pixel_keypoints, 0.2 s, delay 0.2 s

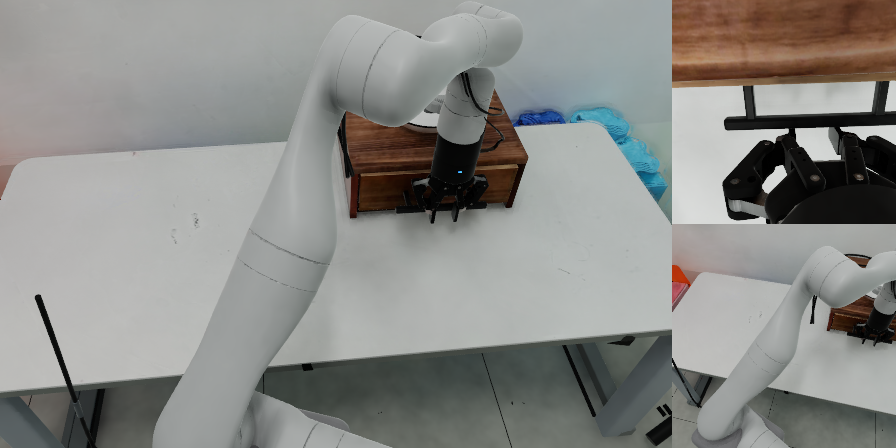R 205 -16 1089, 0 68 73, 100 -6 6, 41. Camera 858, 0 -68 -73

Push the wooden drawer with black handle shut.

R618414483591487485625483485
